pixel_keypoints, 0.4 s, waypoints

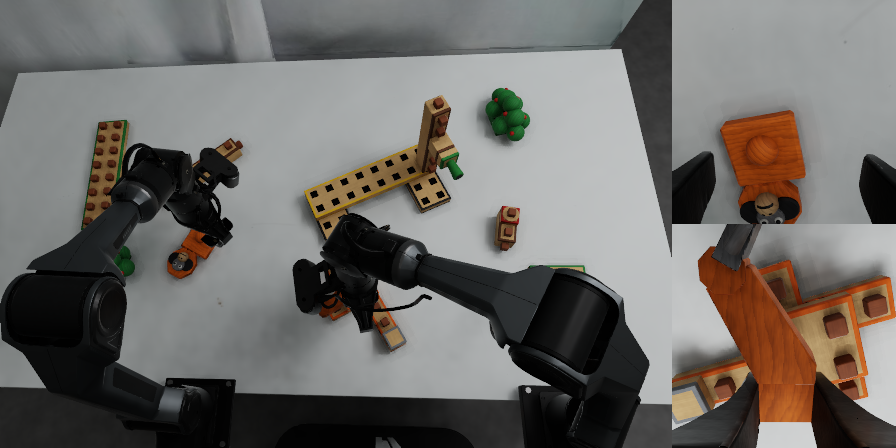R 37 110 798, 8 39 92, -15 -90 40, 27. L -238 2 875, 3 38 92, 76 59 -27, 80. Camera 869, -8 -37 -93

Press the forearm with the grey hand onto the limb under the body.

R499576493507614502503597488 L330471519380528518333493516
